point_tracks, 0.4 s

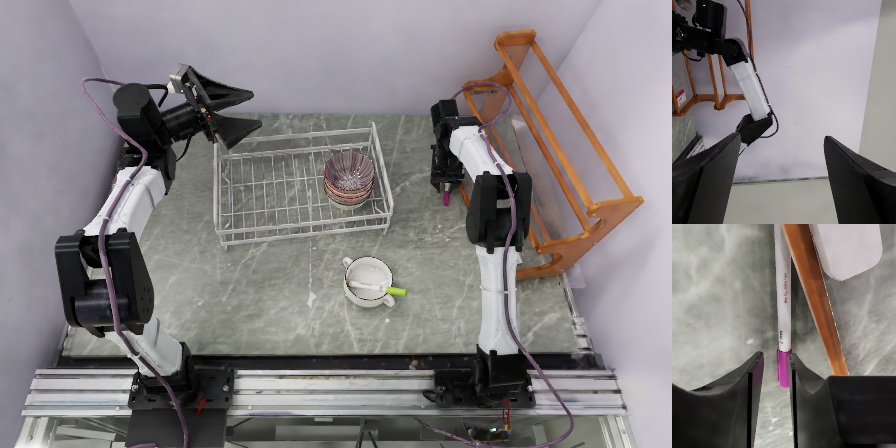R 285 -97 1175, 19 28 94, 97 8 -22, 22. L -157 -207 810, 86 -45 23, -3 -50 -87, 70. Camera 967, 4 -52 -85
0: (446.9, 168.9, 1.062)
1: (436.5, 186.4, 1.180)
2: (453.1, 187.4, 1.171)
10: (186.6, 136.1, 0.782)
11: (244.0, 90.3, 0.771)
12: (253.8, 126.3, 0.849)

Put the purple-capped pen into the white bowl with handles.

0: (448.7, 168.9, 1.060)
1: (439.9, 183.7, 1.179)
2: (456.2, 184.2, 1.169)
10: (186.7, 136.1, 0.782)
11: (244.1, 90.4, 0.771)
12: (253.8, 126.3, 0.848)
